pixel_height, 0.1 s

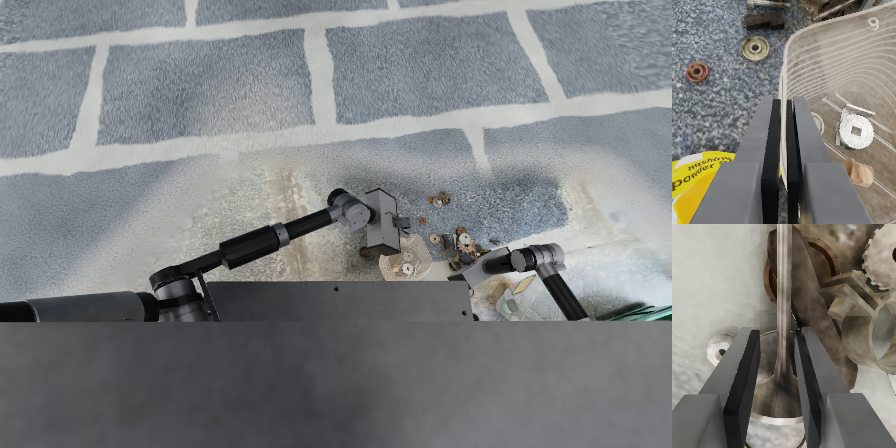R 374 956 212, -8 99 12, 87 1 49, 14. L 196 848 300, 65 76 0, 1 -1 -100, 2. Base. Camera 984, 0 93 36, 100 0 0

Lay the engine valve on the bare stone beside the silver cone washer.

R460274028500500500498 L406235137500500500499 B500500500
